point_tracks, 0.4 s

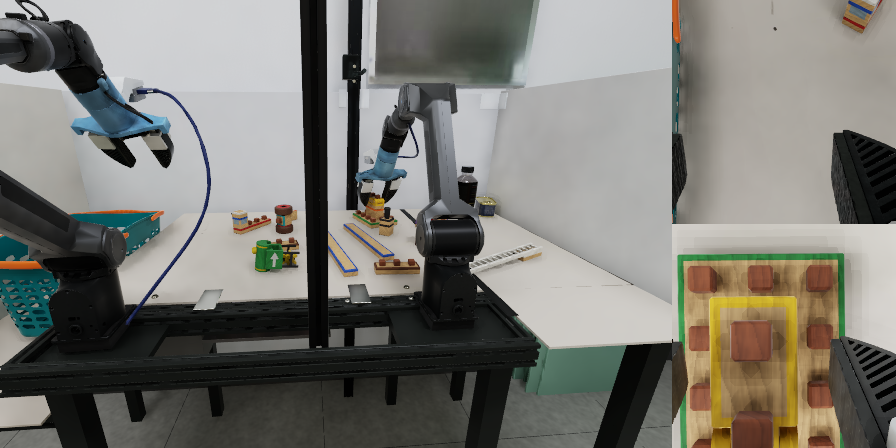R 124 -76 1048, -16 75 64, 92 -12 37, 59. L -387 -130 673, 1 51 86, 100 0 -1, 59. Camera 318, 0 -95 -31
0: (384.3, 167.9, 0.971)
1: (363.8, 201.4, 1.033)
2: (385.4, 199.0, 1.063)
10: (112.7, 114.2, 0.570)
11: (166.8, 160.6, 0.673)
12: (128.4, 160.8, 0.673)

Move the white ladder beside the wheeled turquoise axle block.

0: (391.8, 154.5, 0.940)
1: (370.6, 189.3, 1.007)
2: (393.9, 187.6, 1.031)
10: (112.6, 114.2, 0.570)
11: (167.0, 160.6, 0.673)
12: (128.2, 160.8, 0.673)
